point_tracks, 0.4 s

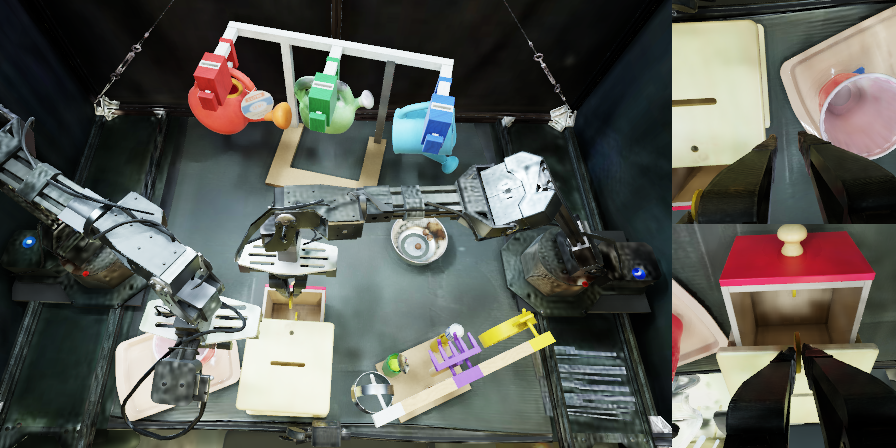R -78 120 709, -4 63 78, 100 7 0, 3. L -177 181 623, -3 62 78, -100 -6 0, 13. Camera 840, 2 -45 -89
0: (287.5, 253.5, 0.616)
1: (284.6, 292.9, 0.709)
2: (297.8, 293.7, 0.709)
10: (202.0, 306.4, 0.529)
11: (208.6, 342.7, 0.623)
12: (230.5, 344.0, 0.623)

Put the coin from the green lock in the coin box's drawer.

0: (287.5, 256.6, 0.618)
1: (285.9, 295.2, 0.712)
2: (297.6, 295.9, 0.712)
10: (202.0, 306.5, 0.529)
11: (208.2, 342.7, 0.623)
12: (230.6, 344.1, 0.623)
